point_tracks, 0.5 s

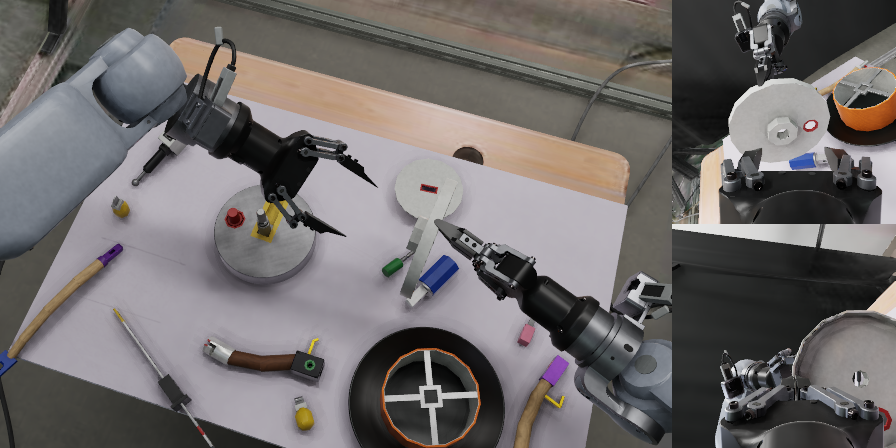R 121 1 810, -78 -59 20, 5 26 96, 3. L 25 -19 858, 79 47 39, -54 83 10, 71. Camera 983, 0 -39 -92
0: (527.9, 288.7, 0.786)
1: (442.0, 222.7, 0.799)
2: (440.2, 227.7, 0.821)
10: (275.4, 159.0, 0.812)
11: (336.1, 239.4, 0.863)
12: (376.7, 177.4, 0.854)

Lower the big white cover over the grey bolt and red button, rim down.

0: (496.8, 305.4, 0.818)
1: (431.5, 228.7, 0.801)
2: (424.7, 231.4, 0.820)
10: (274.4, 159.0, 0.812)
11: (334.9, 239.6, 0.864)
12: (375.8, 177.1, 0.855)
